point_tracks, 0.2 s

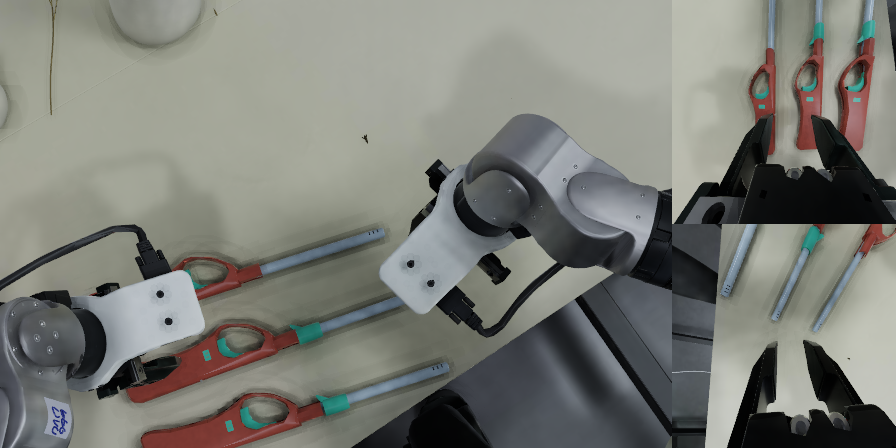R 81 22 791, -28 34 90, -72 -70 4, 25. L -138 90 779, 40 3 92, 33 93 -18, 42. Camera 827, 0 -22 -97
0: (496.5, 198.4, 0.683)
1: (454.2, 270.3, 0.790)
2: (414.6, 232.0, 0.792)
10: (70.4, 346.6, 0.669)
11: (177.8, 370.9, 0.774)
12: (155.2, 298.2, 0.785)

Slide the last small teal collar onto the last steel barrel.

0: (519.8, 179.0, 0.685)
1: (484.2, 250.5, 0.794)
2: (439.8, 216.7, 0.795)
10: (70.8, 332.2, 0.671)
11: (173.2, 361.9, 0.777)
12: (150.3, 287.7, 0.788)
